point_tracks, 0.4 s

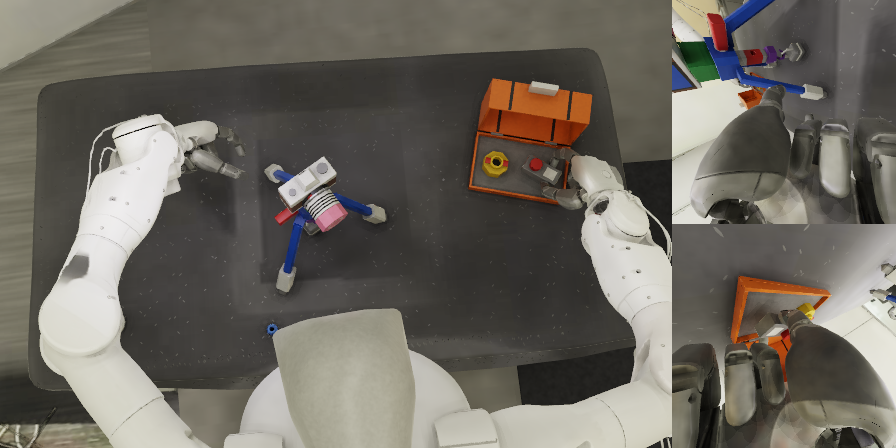R 421 -95 1571, -43 0 90, -48 85 -23, 32, tips -48 -77 196, -46 -117 195, -23 -77 97, -4 -81 91, 15 -88 82. L -179 -106 1462, 62 52 60, -19 -64 75, 59, tips -50 65 200, -50 135 199, -21 75 100, -1 76 94, 18 83 84. Camera 1538, 0 -24 -97
0: (593.1, 172.7, 1.463)
1: (554.8, 165.0, 1.577)
2: (543.6, 187.1, 1.565)
3: (-0.048, -0.077, 0.196)
4: (-0.046, -0.117, 0.195)
5: (-0.023, -0.077, 0.097)
6: (-0.004, -0.081, 0.091)
7: (0.015, -0.088, 0.082)
10: (191.3, 127.9, 1.390)
11: (236.6, 154.0, 1.491)
12: (240.8, 178.9, 1.432)
13: (-0.050, 0.065, 0.200)
14: (-0.050, 0.135, 0.199)
15: (-0.021, 0.075, 0.100)
16: (-0.001, 0.076, 0.094)
17: (0.018, 0.083, 0.084)

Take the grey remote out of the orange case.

0: (594.3, 178.6, 1.450)
1: (552.8, 173.6, 1.561)
2: (545.5, 190.8, 1.553)
4: (-0.046, -0.116, 0.195)
10: (191.3, 127.9, 1.390)
11: (236.6, 154.1, 1.491)
12: (240.8, 178.9, 1.433)
14: (-0.050, 0.136, 0.199)
